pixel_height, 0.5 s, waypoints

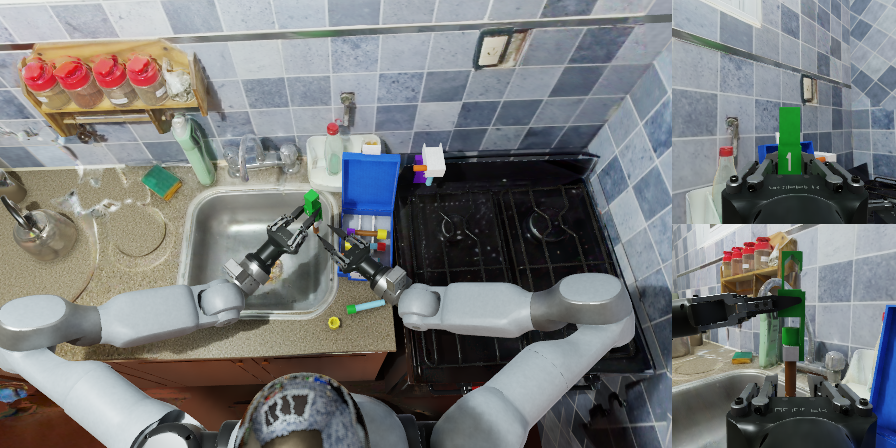R -48 1011 463, -73 6 68, 68 1 73, 35. L -73 920 486, 68 -15 72, 73 -1 -69, 26. Camera 1143, -2 90 43, 100 2 0

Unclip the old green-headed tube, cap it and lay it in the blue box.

R316225130500500500501 L313207223500500500474
